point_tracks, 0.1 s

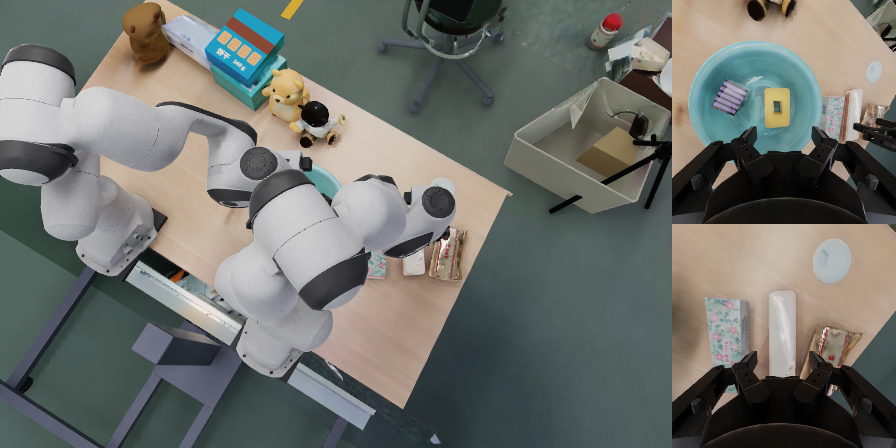R 205 39 1439, 0 25 97, 100 -1 0, 80. L -71 -35 1383, 24 25 94, 97 2 -25, 85. Camera 1468, 0 -25 -97
0: (423.2, 227.8, 1.323)
1: (396.7, 239.5, 1.439)
2: (435.9, 239.3, 1.439)
10: (291.9, 195.3, 1.270)
11: (327.8, 209.9, 1.370)
12: (286.9, 209.5, 1.396)

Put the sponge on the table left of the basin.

0: (423.2, 227.7, 1.323)
1: (396.6, 239.5, 1.439)
2: (435.9, 239.3, 1.439)
10: (294.6, 194.8, 1.271)
11: (330.0, 209.3, 1.371)
12: (289.1, 208.4, 1.397)
